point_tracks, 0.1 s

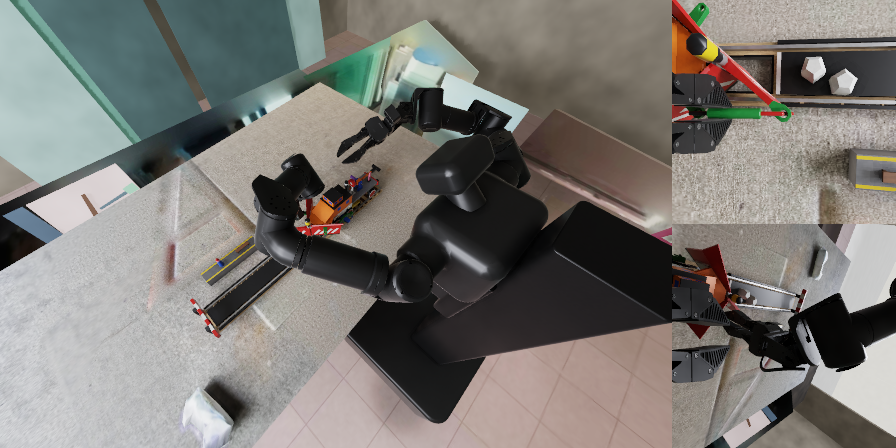R 23 -232 916, -79 59 15, -60 -80 0, 24. L -157 -33 1059, 5 47 88, -73 -59 36, 12. Camera 996, -1 -52 -85
0: (370.3, 135.6, 0.898)
1: (346.3, 162.7, 0.916)
2: (338.7, 152.7, 0.916)
10: (291.1, 199.3, 0.953)
11: (294.5, 213.5, 1.065)
12: (299.8, 218.0, 1.053)

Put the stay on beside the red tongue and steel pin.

0: (370.3, 135.6, 0.899)
1: (346.4, 162.8, 0.916)
2: (338.7, 152.6, 0.916)
10: (292.2, 199.7, 0.957)
11: (295.9, 215.0, 1.065)
12: (299.3, 217.9, 1.058)
